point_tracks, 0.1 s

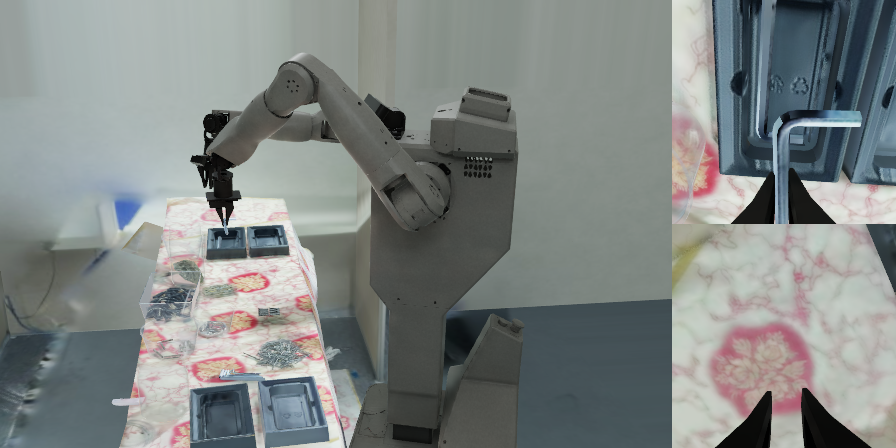R -433 -132 2518, -15 97 18, -93 -20 31, 18. L -337 -4 2253, -1 92 40, 97 -8 21, 8. Base. Head 22 56. Camera 866, 0 -94 -34
0: (212.5, 149.9, 2.496)
1: (213.2, 186.0, 2.512)
2: (203.3, 183.9, 2.523)
10: (222.9, 185.5, 2.205)
11: (229.4, 222.2, 2.256)
12: (220.1, 222.9, 2.250)
base: (0.000, 0.000, 0.000)
head: (0.380, 0.983)

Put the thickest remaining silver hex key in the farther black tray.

0: (212.5, 149.9, 2.496)
1: (213.1, 186.0, 2.512)
2: (203.3, 183.9, 2.523)
10: (222.3, 183.5, 2.217)
11: (228.1, 220.2, 2.266)
12: (220.5, 220.8, 2.262)
